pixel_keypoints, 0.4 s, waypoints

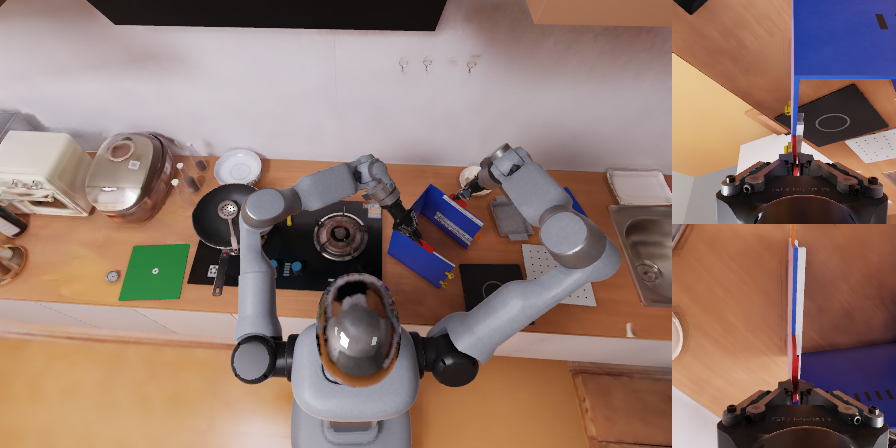R 415 -90 1242, -22 25 94, -73 60 -33, 6. L 278 63 1163, 61 74 30, 64 -68 37, 6. Camera 1257, -2 -49 -87

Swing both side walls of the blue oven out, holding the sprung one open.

R641439505621456502619461504 L564488500586526498583531502
